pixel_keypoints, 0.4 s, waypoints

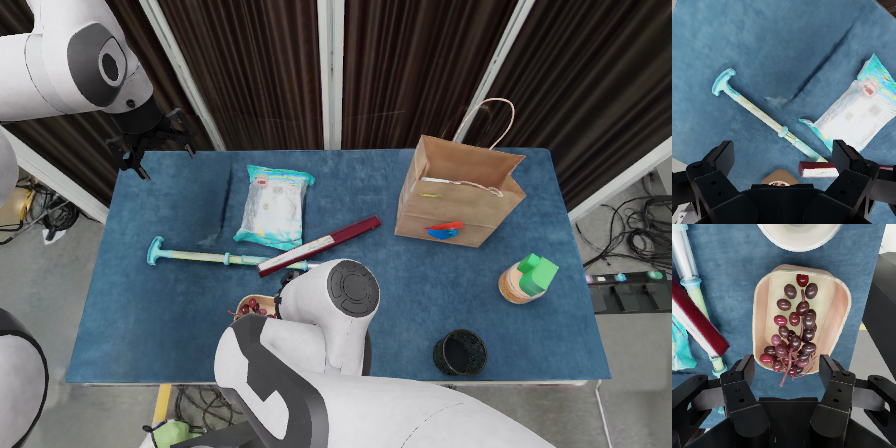R -110 174 721, -40 30 86, -6 93 -36, 59. L -325 -116 727, 7 57 82, 81 -51 28, 85. Camera 872, -1 -41 -91

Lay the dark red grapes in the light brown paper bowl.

R480630451460609459455674456 L303337500359393500309430500
